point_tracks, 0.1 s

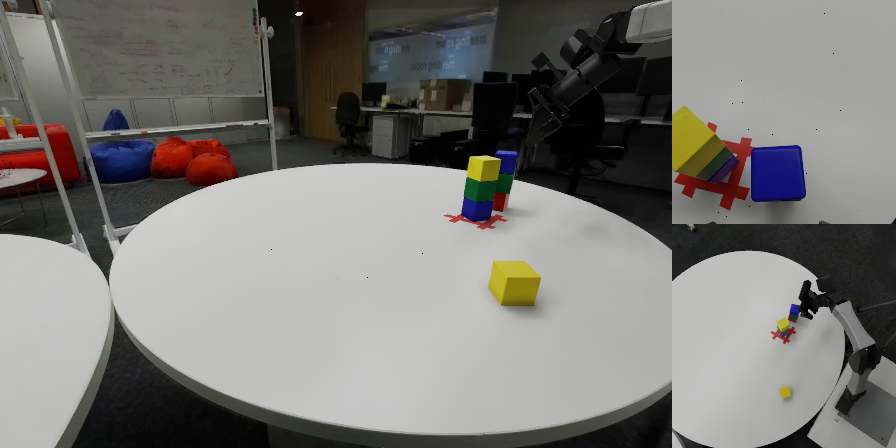R 467 -197 772, -59 52 62, 54 -32 78, 74. Camera 303, -1 -92 -39
0: (586.7, 102.8, 0.698)
1: (531.6, 143.6, 0.736)
2: (534.2, 138.7, 0.809)

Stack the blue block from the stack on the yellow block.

0: (589.8, 103.5, 0.702)
1: (536.0, 144.2, 0.735)
2: (536.2, 139.6, 0.810)
